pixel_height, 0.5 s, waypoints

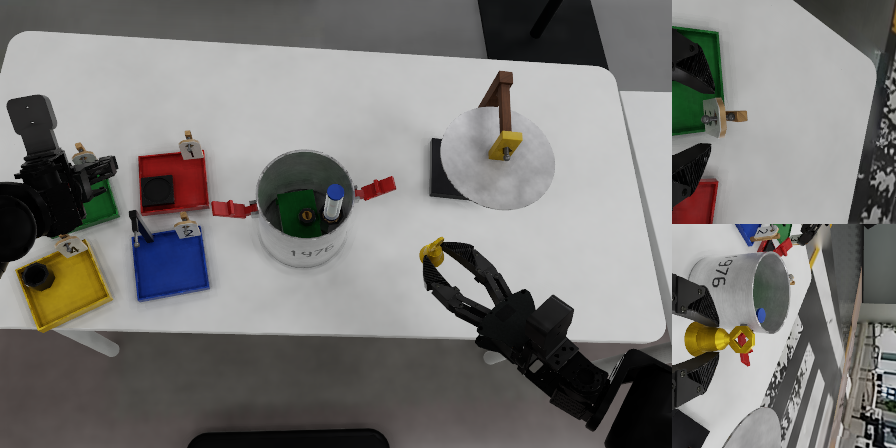R 216 766 251, -57 30 76, 78 -8 62, 25. L -355 884 438, -17 78 61, 97 1 26, 45. Camera 962, 8 93 36, 100 -8 0

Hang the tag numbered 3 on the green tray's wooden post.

R409257204497464494475 L088173125506511499501
